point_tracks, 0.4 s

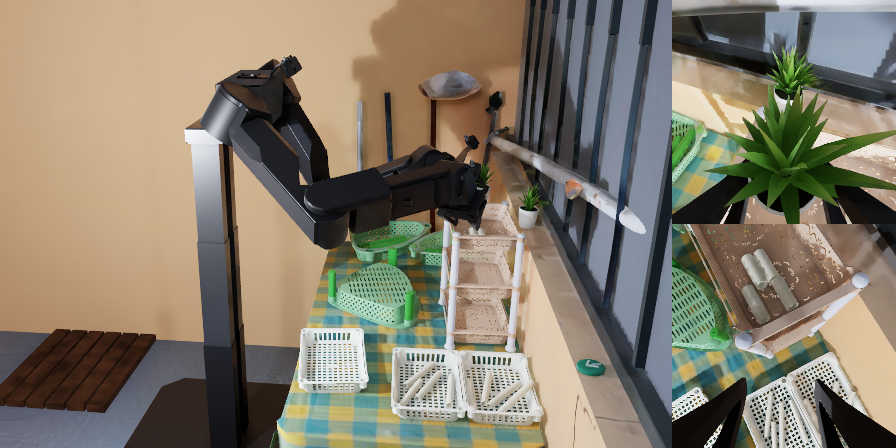R 302 -1 1637, 32 61 72, 83 19 -53, 51. L 381 -98 1871, 84 42 35, 23 32 -92, 50. Base. Camera 921, 0 -94 -34
0: (456.4, 190.0, 1.550)
1: (452.3, 220.8, 1.656)
2: (480.9, 226.6, 1.618)
10: (444.2, 166.7, 1.829)
11: (485.3, 190.6, 1.839)
12: (474.4, 183.5, 1.903)
base: (0.000, 0.000, 0.000)

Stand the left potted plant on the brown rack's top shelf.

0: (456.4, 190.0, 1.550)
1: (452.1, 220.8, 1.656)
2: (481.2, 226.6, 1.618)
10: (443.8, 171.3, 1.825)
11: (483.6, 195.0, 1.842)
12: (474.2, 188.7, 1.896)
